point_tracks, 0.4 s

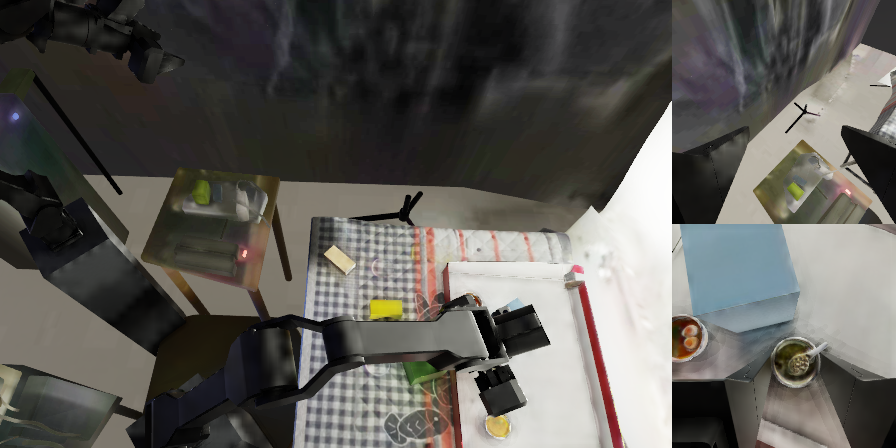R 265 233 757, 44 33 84, 32 82 -48, 37. L -307 -316 775, 60 -10 79, 63 67 -39, 86. Camera 790, 0 -52 -86
0: (475.0, 350.7, 0.657)
1: (478.6, 340.8, 0.771)
2: (494.4, 372.0, 0.743)
10: (96.5, 31.9, 0.680)
11: (180.1, 64.2, 0.755)
12: (152.1, 34.2, 0.796)

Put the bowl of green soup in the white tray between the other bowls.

0: (475.3, 351.4, 0.656)
1: (474.6, 333.3, 0.778)
2: (498.8, 380.9, 0.736)
10: (96.5, 31.9, 0.680)
11: (180.1, 64.2, 0.755)
12: (152.1, 34.1, 0.796)
